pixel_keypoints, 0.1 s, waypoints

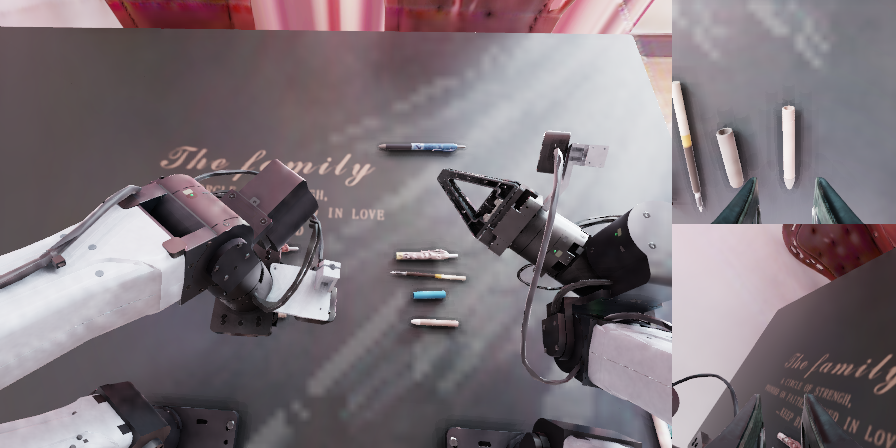R 134 -51 437, -75 -59 31, 47 -14 87, 21. L -96 105 503, 3 41 91, -6 91 -41, 28. Camera 557, -3 -42 -91

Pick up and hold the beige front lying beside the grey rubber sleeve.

R712528499612435496620433505 L404580500424649498430590502
